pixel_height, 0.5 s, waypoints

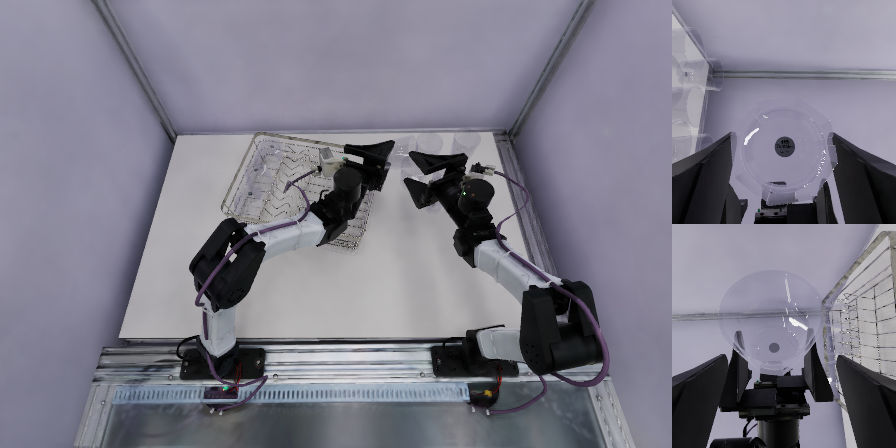R 172 690 561, -40 5 92, 0 100 -5, 89. L 110 685 597, 38 2 93, 2 -100 1, 72. Camera 948, -1 86 51, 100 2 0

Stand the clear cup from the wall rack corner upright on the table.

R404150266503503502498 L386155262500499501480
